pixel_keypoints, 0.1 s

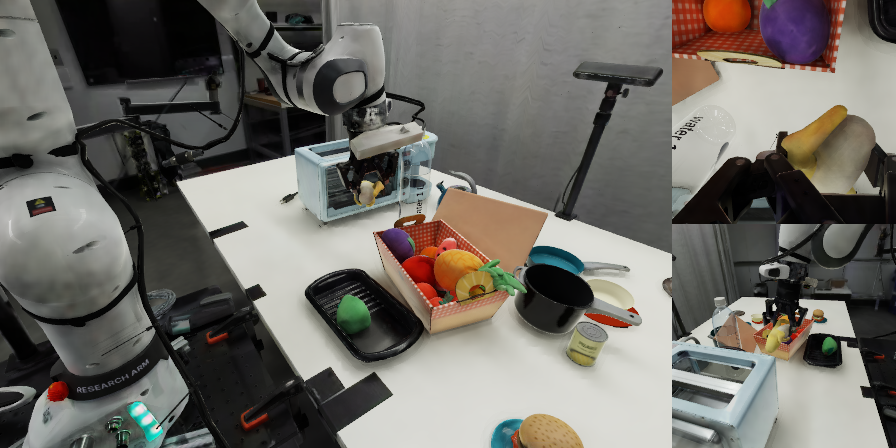R 80 -69 777, 13 79 60, -93 30 -20, 56. Camera 503, -4 -87 -49

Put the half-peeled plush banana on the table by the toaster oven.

R514396522524461520509466530
